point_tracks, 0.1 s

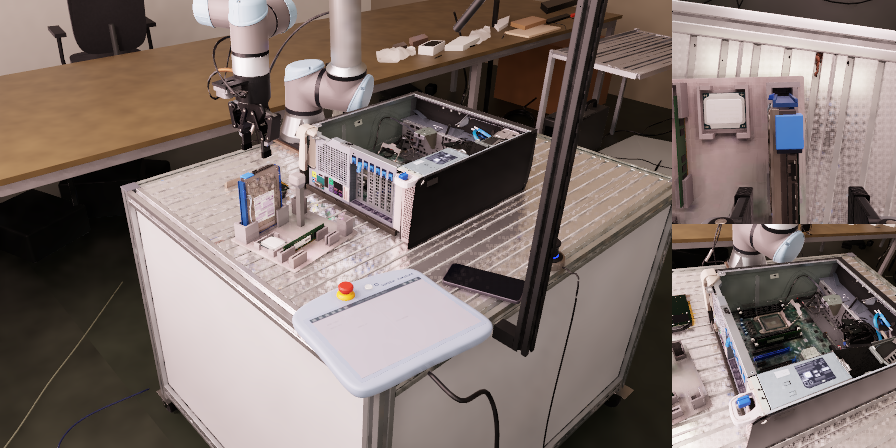R -175 -167 1358, -1 85 52, -75 -35 56, 58. Camera 746, 0 -87 -50
0: (253.2, 96.2, 1.295)
1: (268.7, 153.5, 1.336)
2: (244.9, 143.6, 1.380)

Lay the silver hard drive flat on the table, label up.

0: (254.4, 96.7, 1.290)
1: (270.3, 154.3, 1.329)
2: (245.3, 144.9, 1.372)
